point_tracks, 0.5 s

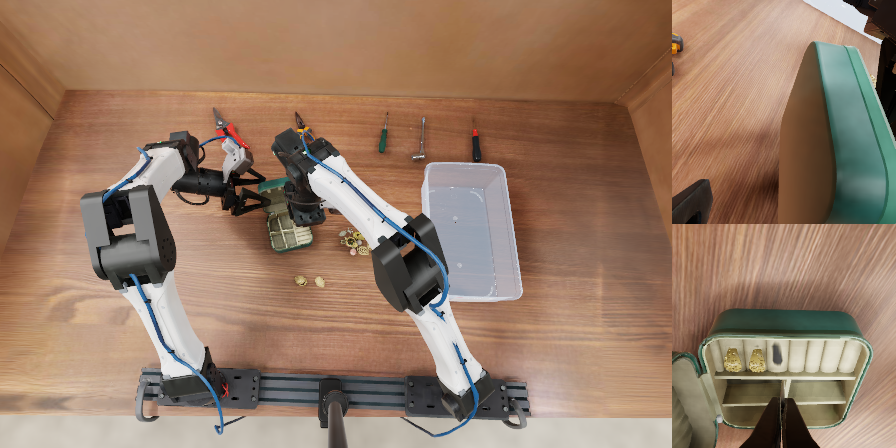R -85 -11 858, -24 43 87, 29 89 -35, 3. L -168 -76 865, 88 10 47, 26 71 -65, 77. Camera 857, 0 -37 -93
0: (308.1, 192.7, 0.754)
1: (297.4, 214.6, 0.862)
2: (300.0, 223.6, 0.854)
10: (208.1, 182.8, 0.809)
11: (265.5, 204.9, 0.833)
12: (259.6, 177.3, 0.896)

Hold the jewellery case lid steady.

0: (307.8, 192.0, 0.752)
1: (297.2, 214.3, 0.861)
2: (299.5, 222.2, 0.854)
10: (208.2, 183.1, 0.809)
11: (265.2, 203.7, 0.836)
12: (260.0, 178.9, 0.893)
